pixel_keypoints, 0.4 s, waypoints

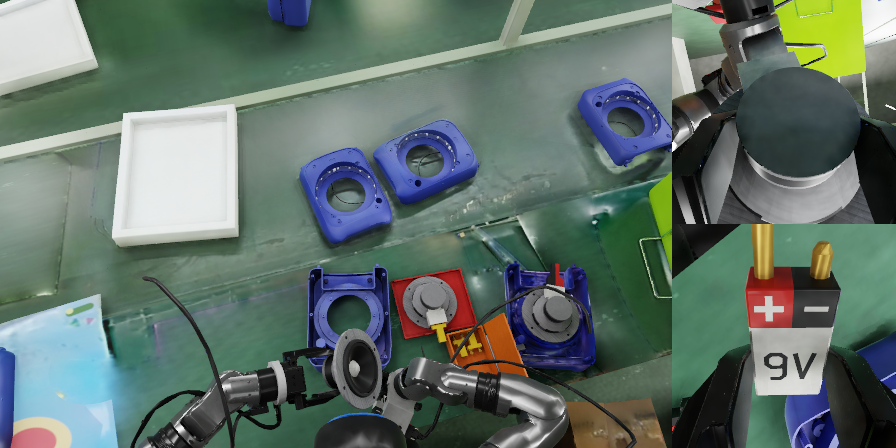R 93 337 1023, -30 51 81, -90 -44 -6, 31. L 0 233 845, 91 -7 41, -17 -96 22, 52. Camera 1167, 0 -42 -91

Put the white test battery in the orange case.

R594731480560765471553752476 L427741500498705495502734505
